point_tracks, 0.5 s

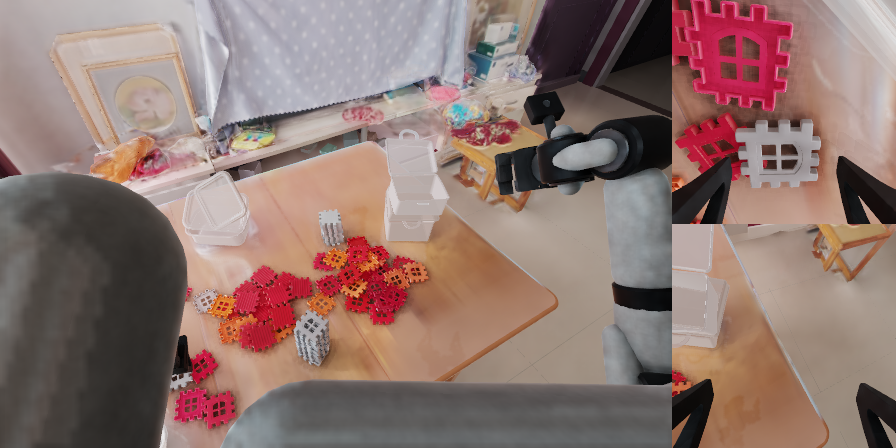R 339 -93 592, 14 -5 99, 98 -15 -15, 89. L -314 284 632, 10 63 77, -94 30 -13, 66. Base. Camera 681, 0 -69 -72
0: (562.1, 163.0, 0.473)
1: (494.2, 177.0, 0.600)
2: (559.2, 166.1, 0.584)
10: (135.8, 351.6, 0.540)
11: (147.9, 381.2, 0.626)
12: (193.7, 364.7, 0.638)
base: (0.000, 0.000, 0.000)

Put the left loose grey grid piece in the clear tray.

0: (561.9, 163.2, 0.474)
1: (494.0, 177.0, 0.600)
2: (559.0, 166.3, 0.584)
10: (138.7, 353.5, 0.549)
11: (155.3, 380.4, 0.637)
12: (189.8, 367.9, 0.646)
